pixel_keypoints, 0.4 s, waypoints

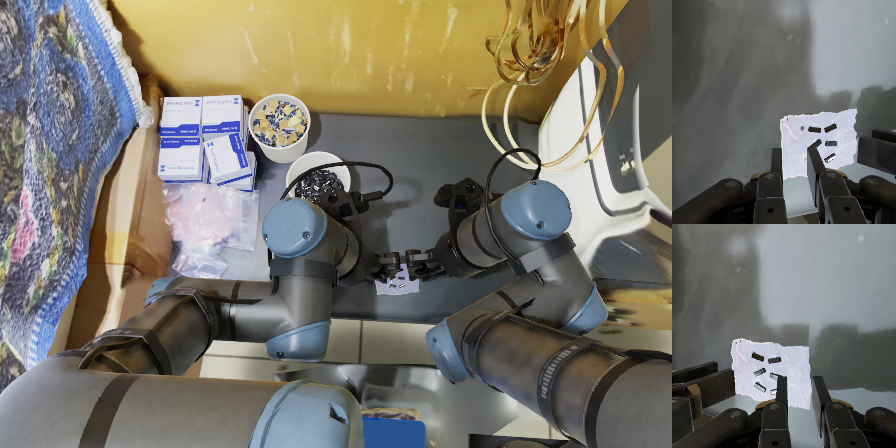R 139 82 1007, -36 32 88, 93 6 36, 19. L 65 88 1006, 39 27 88, 92 -17 -35, 19. Camera 1014, -2 -32 -95

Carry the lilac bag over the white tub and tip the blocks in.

R619546512573576512591577510 L515557512550579512531583510
